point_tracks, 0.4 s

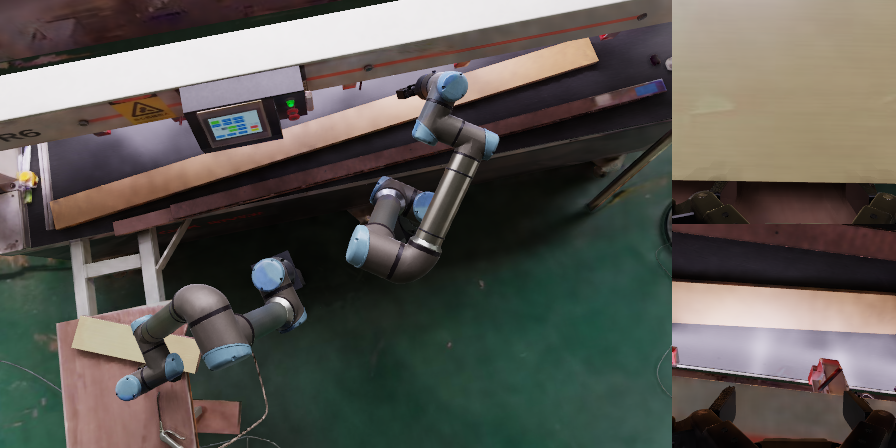R 253 -446 1392, -17 -30 94, -93 35 -6, 88. L -644 555 1627, 0 15 99, 98 19 -3, 88. Camera 1701, 0 -15 -99
0: (427.1, 87.1, 1.279)
1: (428.7, 81.8, 1.395)
2: (398.3, 92.8, 1.389)
10: (153.8, 375.9, 1.508)
11: (180.9, 372.3, 1.625)
12: (153.5, 366.7, 1.628)

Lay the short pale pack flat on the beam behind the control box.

10: (156.7, 368.4, 1.510)
11: (183.7, 364.1, 1.628)
12: (155.9, 360.9, 1.630)
